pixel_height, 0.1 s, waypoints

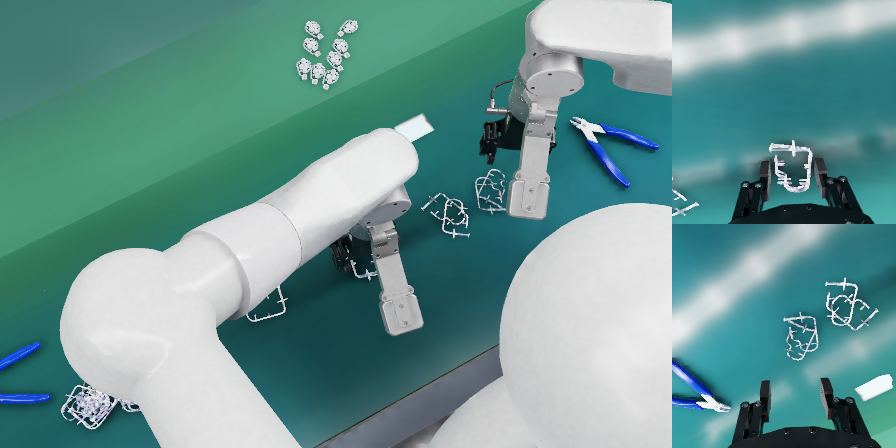R 229 1121 540, 0 100 0, -100 0 6, 46. L 38 1203 428, 0 100 1, -94 0 -34, 42. Camera 1221, 0 93 37, 100 0 0

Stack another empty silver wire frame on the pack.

R512155100500501500499 L359256029500484500499
